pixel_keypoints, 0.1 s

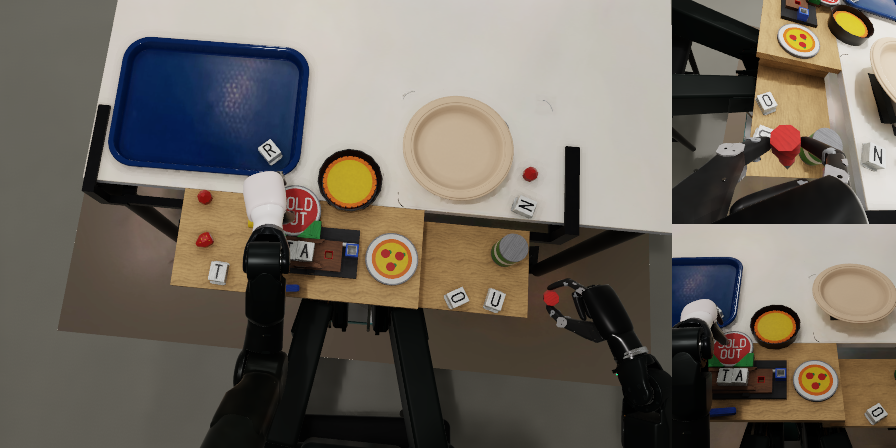R 398 138 1109, -69 -9 72, 7 -100 -5, 25, tips 0 101 182, 1 141 180, -8 100 123, -30 101 120, -51 110 120. L -95 -46 1194, 35 4 94, -26 -95 14, 55, tips 13 99 186, 12 167 185, 14 106 127, 37 110 123, 59 116 121. Camera 1233, 0 -22 -98

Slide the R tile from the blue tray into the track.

R778629500711622499713599500t500500500i500499500r500500500 L414435503436413503450468503t500500500i500499500
